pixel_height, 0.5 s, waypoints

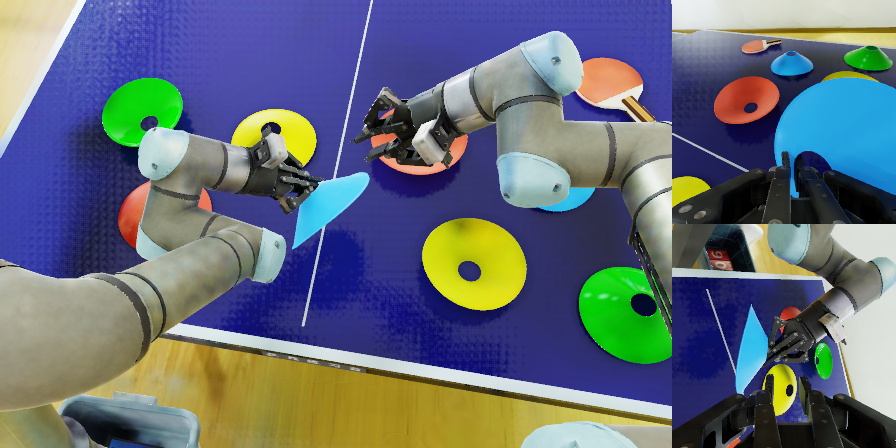R 32 718 518, -69 71 16, -61 -69 40, 30. L -60 872 541, 69 68 24, 25 9 -96, 7. Camera 1023, -2 88 47, 100 3 0

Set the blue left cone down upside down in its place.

R369144306500500500499 L316205124549546526493
